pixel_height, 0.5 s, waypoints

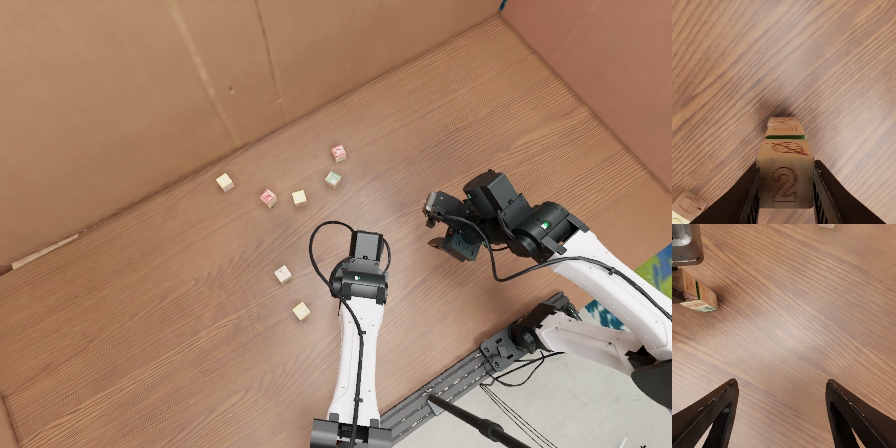R 213 776 229, -45 87 20, 40 0 92, 56. L 55 868 147, 6 97 23, 98 -1 -22, 29. Camera 958, 0 95 30, 100 0 0

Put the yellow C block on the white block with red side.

R439233182500500500499 L360279100504500499535
